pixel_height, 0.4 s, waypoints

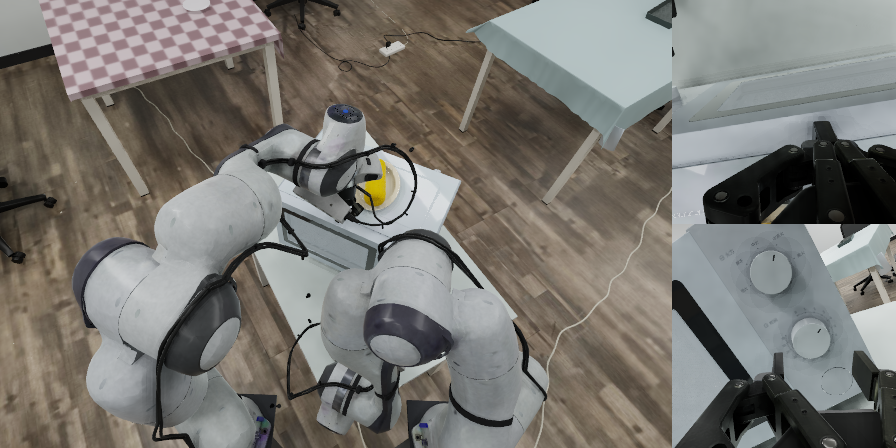R 161 1017 429, 45 0 89, 78 50 -39, 57. L 23 854 594, 0 100 -1, -80 0 60, 0. Camera 1129, 1 83 56, 100 -2 0

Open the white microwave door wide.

R390302113500500500501 L339218272500500500500
